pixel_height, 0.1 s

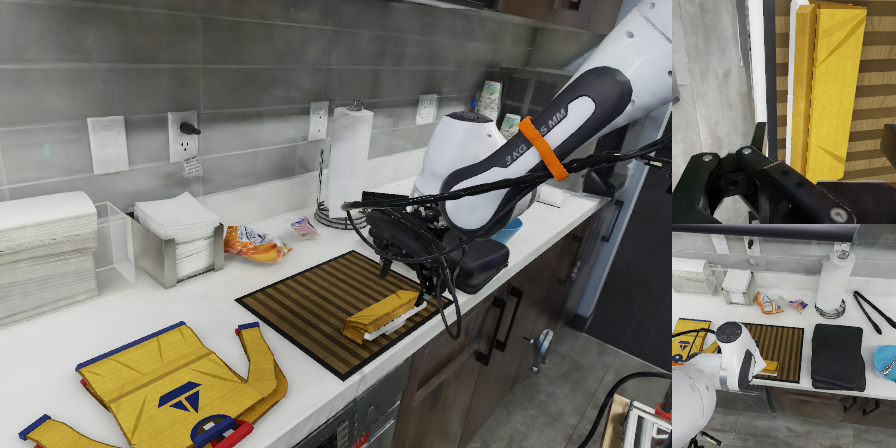R 168 447 729, -12 99 12, -71 -17 69, 84. Camera 538, 4 41 91, 99 -11 0

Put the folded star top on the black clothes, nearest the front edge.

R402292092503500503504
